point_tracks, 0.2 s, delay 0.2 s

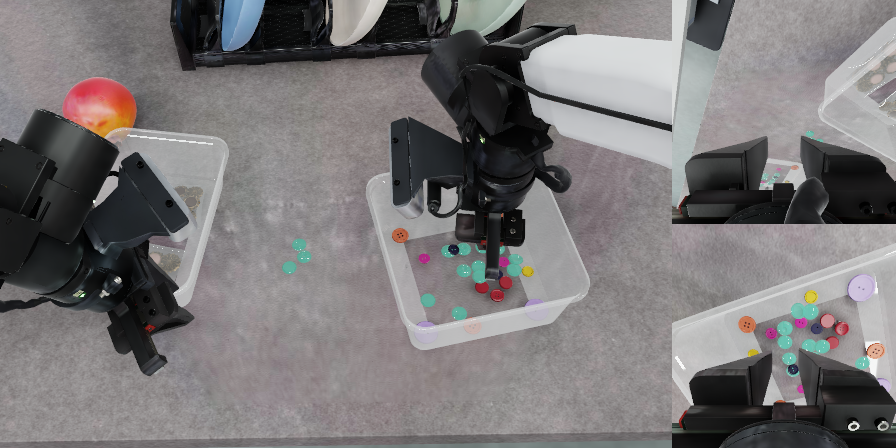R 145 8 801, 3 48 88, -13 87 -47, 23. L -136 66 685, 42 31 85, -46 -74 50, 28. Camera 717, -3 -54 -84
0: (502.3, 165.1, 0.696)
1: (485.3, 212.8, 0.812)
2: (483.5, 251.2, 0.791)
10: (74.2, 263.8, 0.583)
11: (163.8, 280.5, 0.697)
12: (184.6, 325.6, 0.673)

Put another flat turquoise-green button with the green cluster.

0: (500.2, 170.6, 0.701)
1: (484.9, 218.2, 0.816)
2: (483.2, 256.3, 0.796)
10: (68.0, 268.6, 0.581)
11: (161.3, 280.6, 0.695)
12: (183.2, 326.1, 0.670)
